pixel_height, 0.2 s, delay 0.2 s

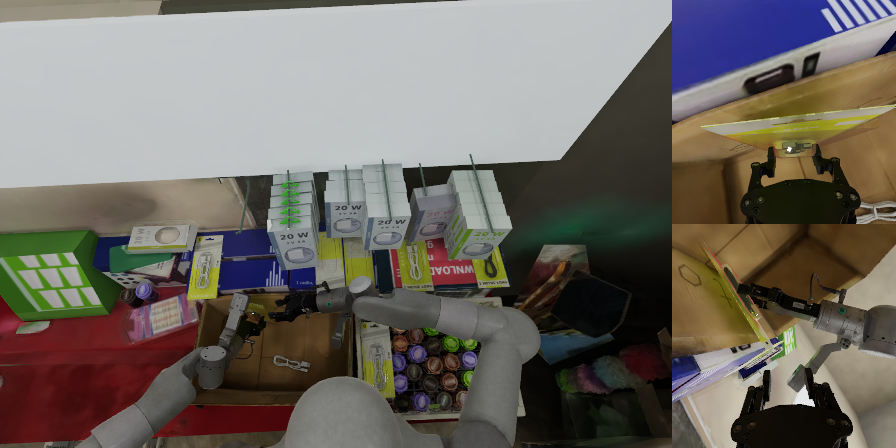R -174 965 279, -89 46 1, -26 -48 -84, 41. L -277 1126 294, 16 74 66, 97 1 -24, 45. Camera 1237, -2 87 49, 100 2 0

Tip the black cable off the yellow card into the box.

R272307264516498498499 L253319111501503500493
